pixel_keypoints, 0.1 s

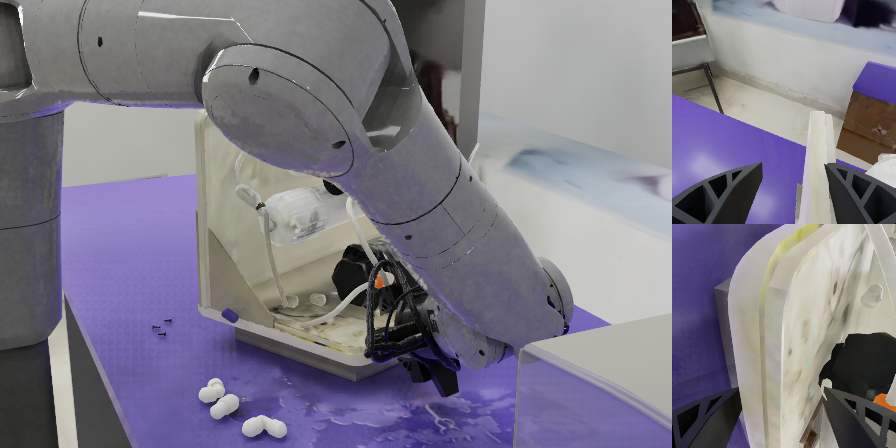R 73 122 983, -32 19 93, -35 -94 8, 46. L 39 -206 1241, 49 36 79, 79 19 -58, 43. Camera 468, 1 -95 -31

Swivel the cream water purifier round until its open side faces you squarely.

R609645501572697501554620501 L485225503544294504511287501
